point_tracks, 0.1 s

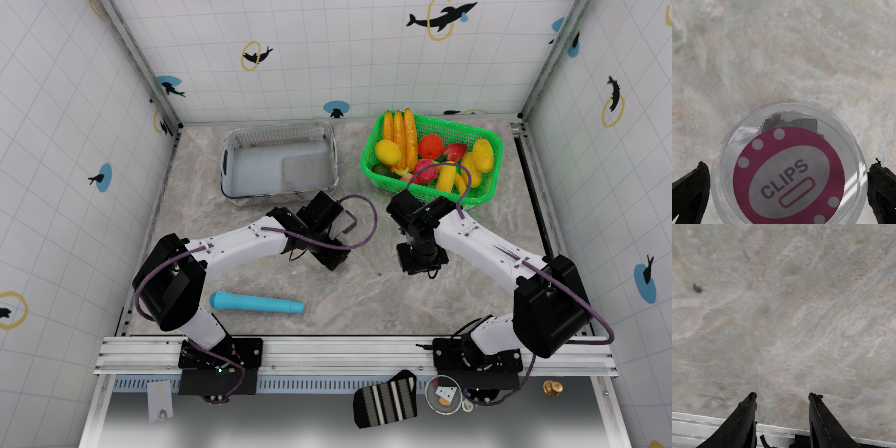R 194 107 924, 6 49 87, 98 -18 4, 27. L -10 58 981, 35 21 92, 67 63 -39, 83. Camera 971, -5 -48 -87
0: (424.4, 246.6, 0.819)
1: (407.6, 270.5, 0.923)
2: (427.0, 266.8, 0.924)
10: (313.2, 238.7, 0.871)
11: (345.9, 260.5, 0.961)
12: (319.0, 233.7, 1.002)

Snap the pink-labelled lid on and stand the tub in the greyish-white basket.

0: (424.5, 246.6, 0.819)
1: (407.5, 270.6, 0.923)
2: (427.2, 266.8, 0.924)
10: (313.8, 239.8, 0.874)
11: (344.5, 259.2, 0.966)
12: (321.5, 236.3, 1.001)
